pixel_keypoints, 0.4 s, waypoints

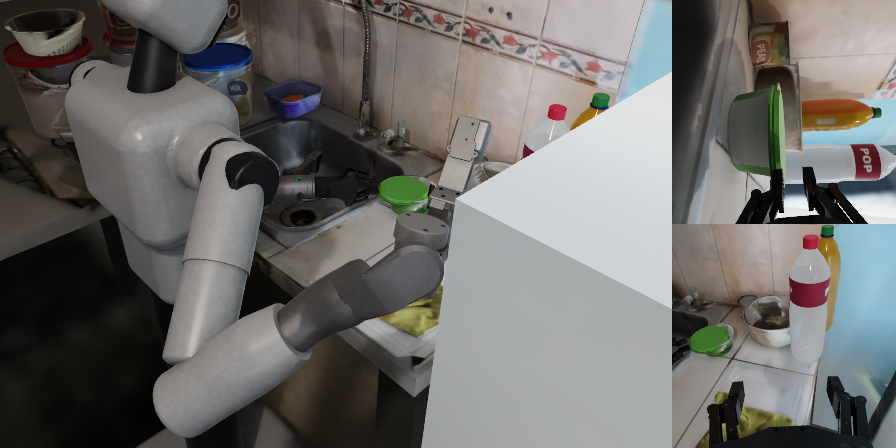R 195 -39 884, 42 -28 86, 89 28 -35, 72. L 88 -85 1365, 99 -3 14, 5 -82 -57, 18. Camera 949, 0 -81 -58

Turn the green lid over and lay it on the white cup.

L489444501542431501541452501
